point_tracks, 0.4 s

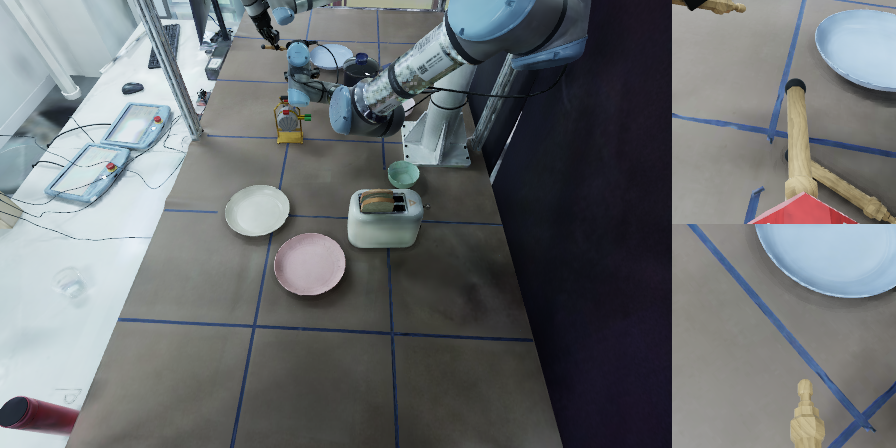R -273 -806 1590, 30 42 86, 72 49 -49, 15. L -138 -609 1480, -4 -13 99, 99 -13 2, 65. Camera 1008, 1 -57 -82
0: (262.9, 22.0, 1.487)
1: (273.2, 45.3, 1.598)
2: (278.1, 47.1, 1.581)
10: (301.5, 71.2, 1.361)
11: (313.2, 78.4, 1.480)
12: (293.3, 81.0, 1.479)

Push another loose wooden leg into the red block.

0: (276.7, 6.4, 1.372)
1: (276.2, 39.2, 1.457)
2: (280.9, 39.7, 1.455)
10: (301.6, 71.5, 1.361)
11: (308.6, 79.4, 1.481)
12: (298.1, 80.7, 1.480)
